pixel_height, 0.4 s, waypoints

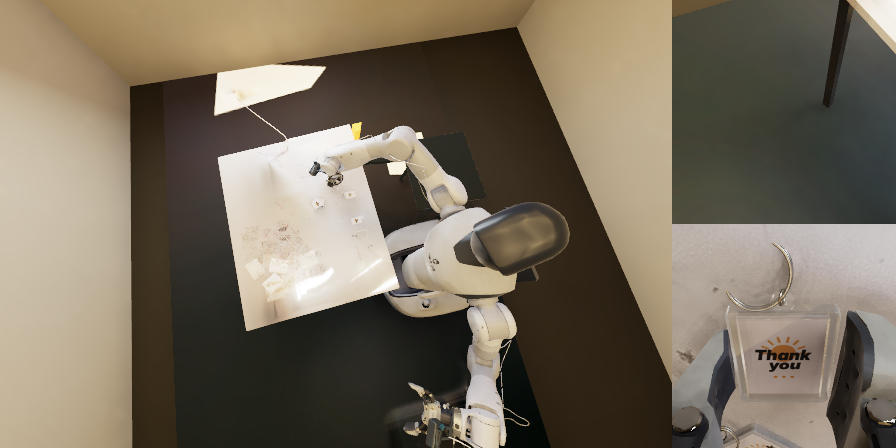R -11 1293 530, 0 100 1, 48 0 88, 42. L 231 985 -397, -94 27 19, 19 -1 98, 126. Camera 1307, 0 97 23, 100 0 0

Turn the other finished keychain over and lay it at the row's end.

R334182024500500500484
